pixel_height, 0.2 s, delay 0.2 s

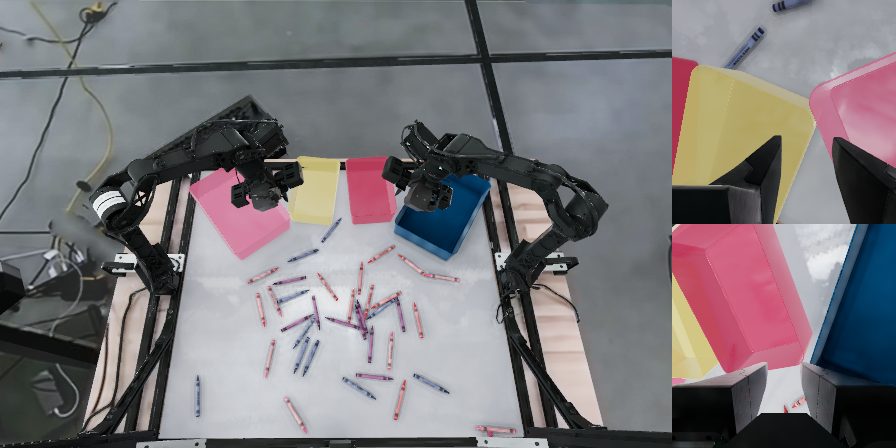R 176 907 503, -38 92 5, 88 38 -30, 27. L -144 905 487, 35 93 -9, -92 33 -20, 27. Camera 1036, 0 91 42, 100 0 0

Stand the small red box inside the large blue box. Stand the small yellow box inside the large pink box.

R395179105505456464499 L291178107518534529499
